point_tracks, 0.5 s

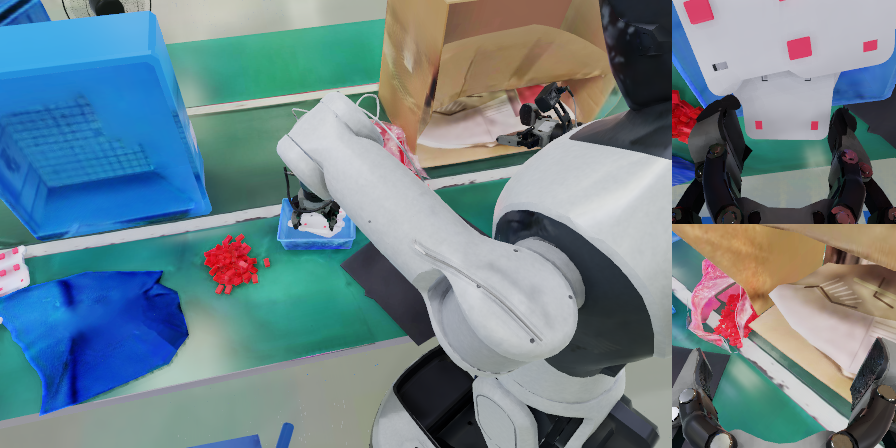R 420 -244 1122, -77 -33 54, 61 -64 47, 120. L -49 -1 1093, -5 60 80, 99 16 -6, 71. Camera 976, 0 -59 -81
0: (557.6, 135.6, 1.057)
1: (494.3, 140.1, 1.089)
2: (519.1, 109.7, 1.155)
10: (316.3, 190.7, 0.998)
11: (334.3, 226.8, 1.091)
12: (296.9, 220.8, 1.096)

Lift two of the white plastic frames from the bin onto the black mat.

10: (312.9, 206.1, 0.972)
11: (329.3, 228.6, 1.081)
12: (302.5, 224.8, 1.086)
